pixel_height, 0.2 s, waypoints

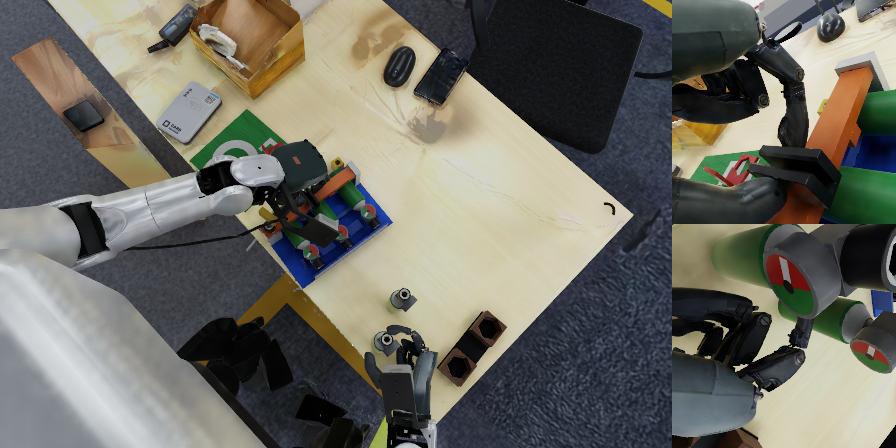R 81 826 45, -69 29 66, 65 -15 75, 33, tips 23 101 130, 3 147 140, -23 94 76, -48 99 82, -69 120 74. L -52 832 316, 1 100 0, -80 0 -61, 16, tips 20 -66 81, 8 -130 135, -18 -102 65, -33 -120 76, -54 -128 64. Camera 901, 0 95 30, 100 0 0

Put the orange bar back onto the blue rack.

R383342075500500500467t500499500i500500500 L308197069501500501528t500502499i501489505
